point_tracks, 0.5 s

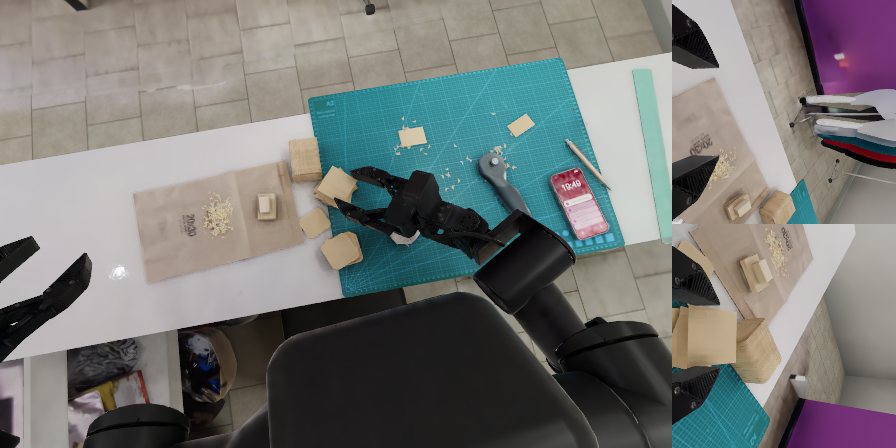R 22 -70 675, -77 -35 53, 50 -85 17, 58. L -404 39 503, 22 -66 72, 96 28 -4, 80. Camera 719, 0 -18 -98
0: (399.6, 208.0, 0.611)
1: (337.1, 205.2, 0.669)
2: (356.5, 172.3, 0.682)
10: (-15.9, 320.0, 0.417)
11: (94.1, 259.7, 0.501)
12: (31.2, 240.5, 0.505)

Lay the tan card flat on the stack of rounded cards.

0: (429.3, 188.9, 0.616)
1: (367.8, 213.2, 0.667)
2: (368.8, 177.0, 0.680)
10: (102.8, 247.7, 0.456)
11: (199.4, 226.0, 0.538)
12: (153.8, 187.5, 0.547)
